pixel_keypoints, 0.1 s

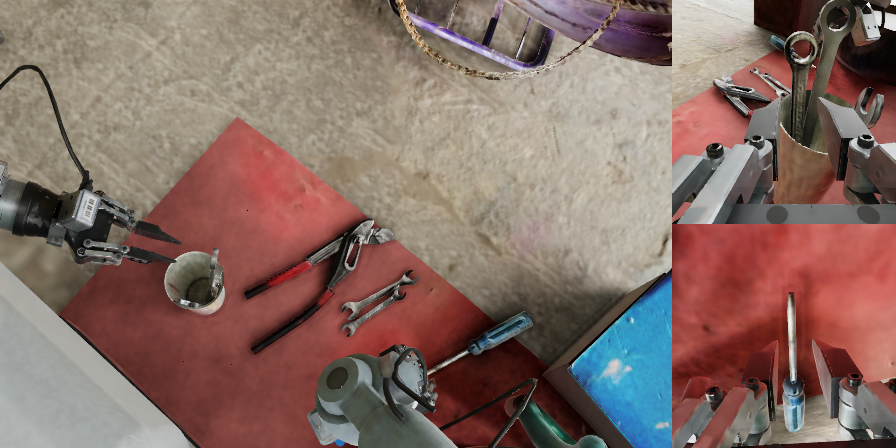R 122 202 1307, 33 4 94, -47 -86 20, 25. L -211 33 1219, 94 28 22, -19 91 -38, 24. Camera 1362, 0 -23 -97

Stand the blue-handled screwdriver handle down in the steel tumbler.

R567737514597742513583703513 L222479478313544486321502485
